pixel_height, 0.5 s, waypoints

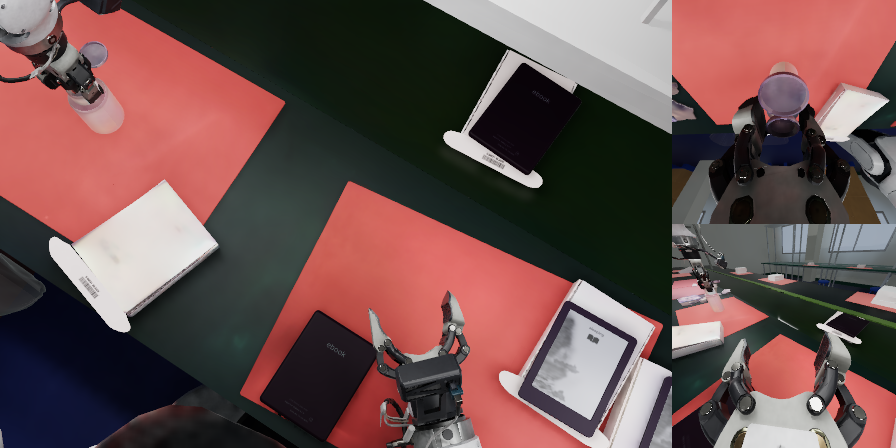R 93 841 123, -22 -5 97, 98 0 22, 94. L -366 872 438, 1 100 1, 82 0 -57, 43. Camera 1017, 0 97 26, 100 0 0

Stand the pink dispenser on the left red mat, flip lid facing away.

R410302176500500500501 L071086131499495500494
